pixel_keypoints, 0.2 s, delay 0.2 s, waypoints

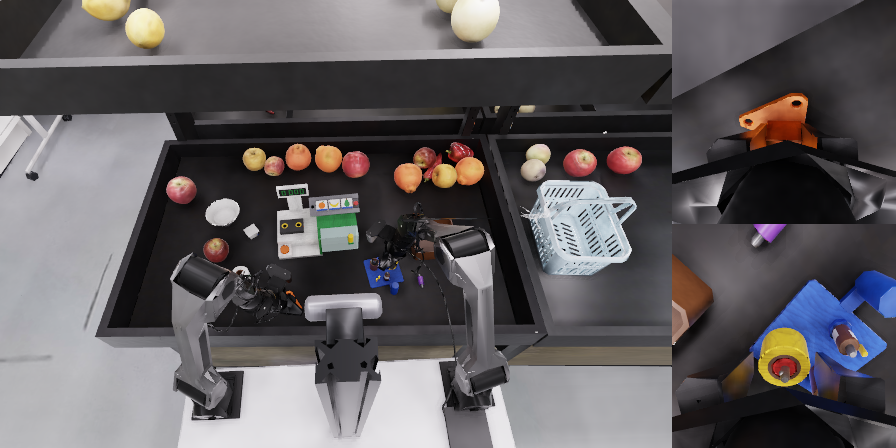R 168 106 1171, -11 46 88, -63 66 -42, 56. L -144 223 1116, 23 18 96, -89 -35 28, 34. Camera 1084, -2 -54 -84

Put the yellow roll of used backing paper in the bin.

R564529503562539504546567501 L435614500449611496454615504
